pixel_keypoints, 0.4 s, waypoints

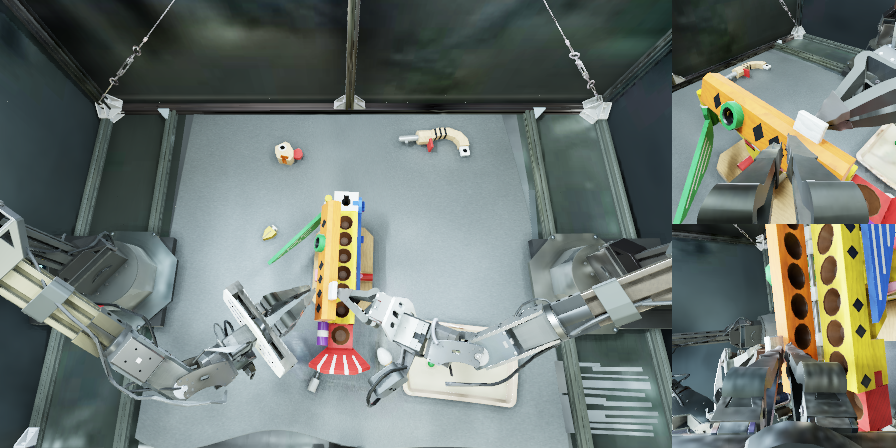R 13 113 632, -84 -24 48, 36 42 84, 0. L -46 110 626, 72 -44 54, 64 72 -26, 0. Camera 828, 0 -32 -95

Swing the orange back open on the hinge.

R573642490502599489506604490 L409669500
